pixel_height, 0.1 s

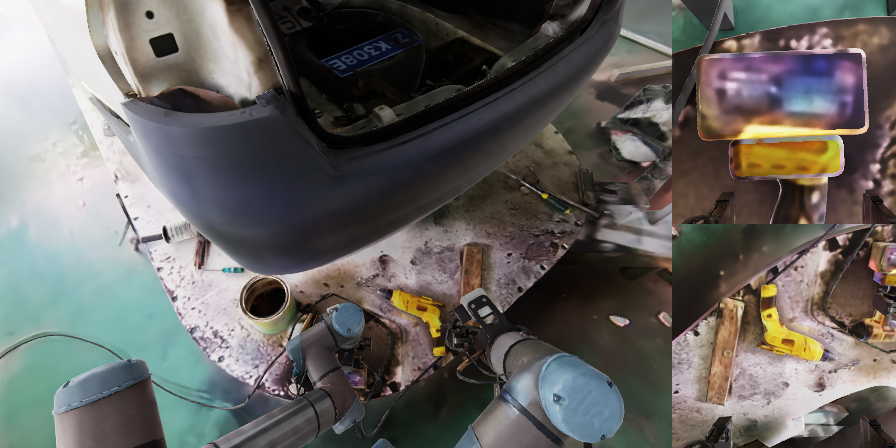R 270 650 175, 4 87 50, -100 3 3, 87. L 21 1040 210, 0 100 0, -100 0 10, 88. Camera 1097, -1 84 55, 100 1 0

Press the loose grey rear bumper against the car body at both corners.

L346346081500500500500
